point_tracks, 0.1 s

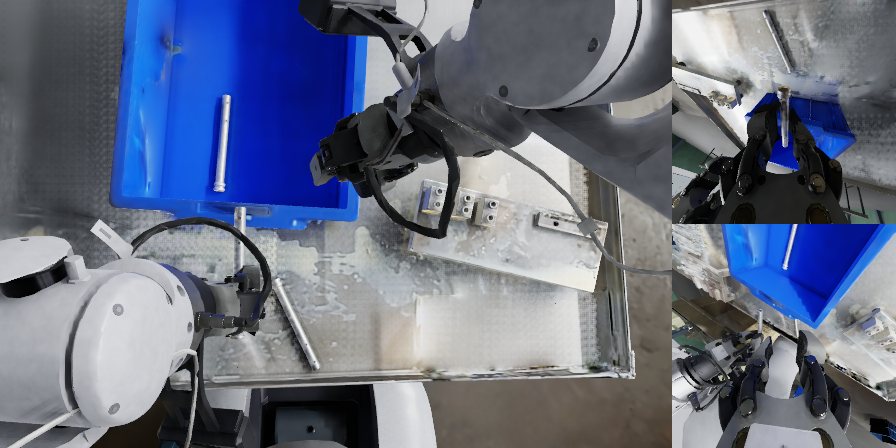R 0 -48 463, -53 20 83, 81 -18 56, 34. L -96 69 503, 19 4 98, -98 0 19, 10. Camera 694, 5 -8 -100
0: (426.0, 121.5, 0.363)
1: (310.3, 174.5, 0.447)
2: (359.1, 166.8, 0.478)
10: (174.7, 310.8, 0.385)
11: (221.8, 295.3, 0.506)
12: (250.8, 296.1, 0.500)

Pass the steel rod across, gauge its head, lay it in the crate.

0: (426.1, 121.7, 0.363)
1: (309.8, 174.6, 0.447)
2: (359.5, 166.7, 0.478)
10: (214.3, 284.0, 0.384)
11: (275.0, 270.9, 0.501)
12: (293.7, 268.1, 0.494)
